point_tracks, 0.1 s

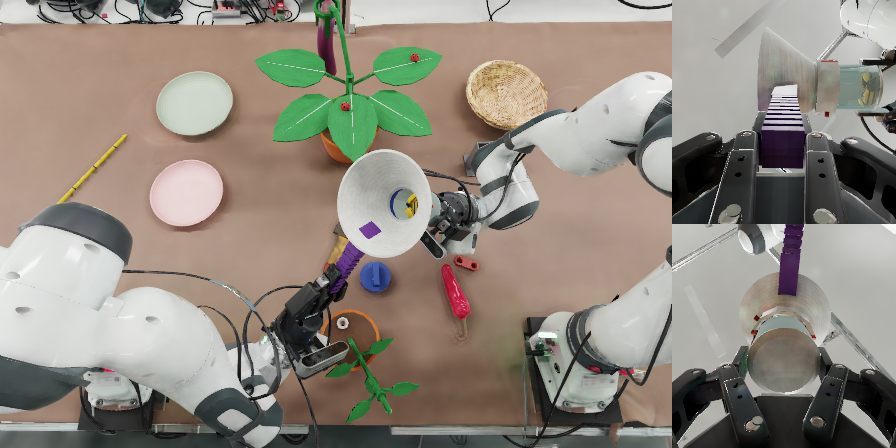R 146 -30 710, -58 -2 -81, 54 73 -41, 65. L 4 77 693, 51 -71 -48, 64 -7 77, 23. Camera 1053, -1 -35 -94
0: (446.7, 210.0, 0.808)
1: (405.9, 189.1, 0.728)
2: (436.9, 224.5, 0.693)
10: (304.4, 313.6, 0.751)
11: (346.1, 268.2, 0.710)
12: (329.8, 272.1, 0.677)

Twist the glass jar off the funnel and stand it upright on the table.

0: (445.1, 210.2, 0.806)
1: (413.6, 196.3, 0.715)
2: (425.8, 218.3, 0.702)
10: (304.6, 314.3, 0.751)
11: (342.4, 270.0, 0.702)
12: (334.8, 271.7, 0.686)
